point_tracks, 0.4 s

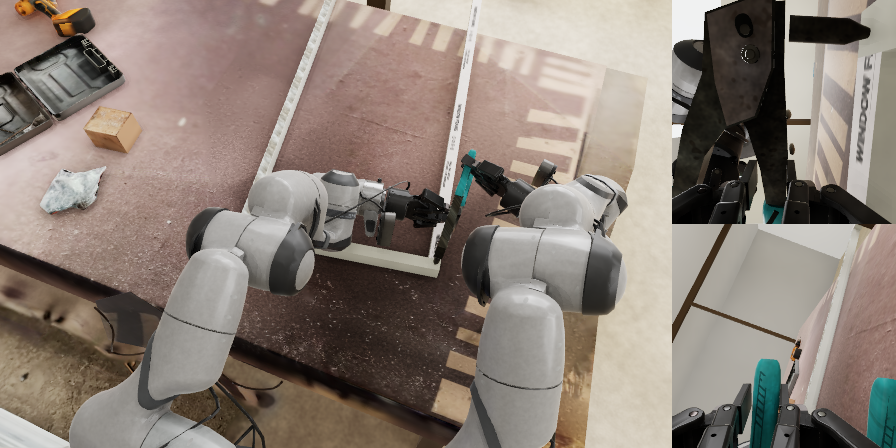R 308 -142 1302, -74 -59 32, 19 27 94, 27. L 281 -20 1334, 98 20 -7, -5 53 85, 28. Camera 1220, 0 -53 -85
0: (511.1, 192.7, 1.263)
1: (468.3, 159.1, 1.279)
2: (467.6, 166.8, 1.324)
10: (404.1, 205.5, 1.342)
11: (451.4, 220.8, 1.354)
12: (455.9, 210.0, 1.313)

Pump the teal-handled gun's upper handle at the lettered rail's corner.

0: (513.3, 193.3, 1.222)
1: (468.5, 159.3, 1.234)
2: (468.5, 165.7, 1.280)
10: (403.7, 206.2, 1.344)
11: (452.1, 218.6, 1.344)
12: (454.1, 214.1, 1.327)
